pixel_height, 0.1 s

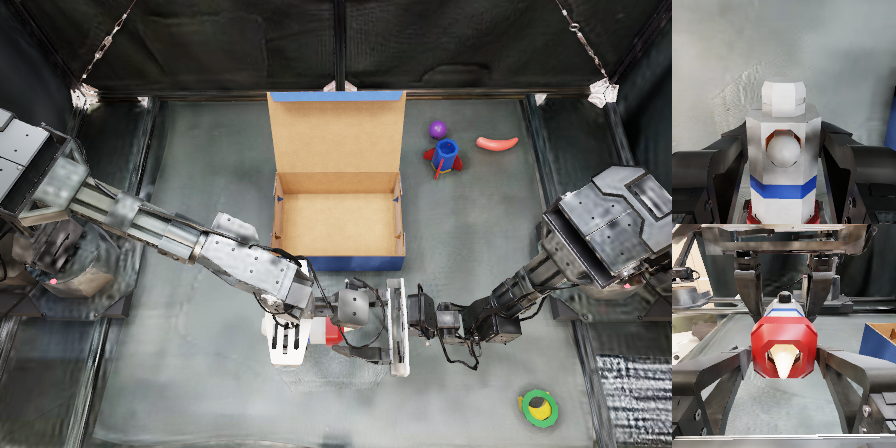R -11 736 170, -100 -1 0, 0 1 100, 55. L -90 736 171, -2 100 -2, 0 2 100, 48. Camera 828, -2 90 43, 100 2 0

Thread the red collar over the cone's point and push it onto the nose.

R333327092500500500489 L291326093500500500486
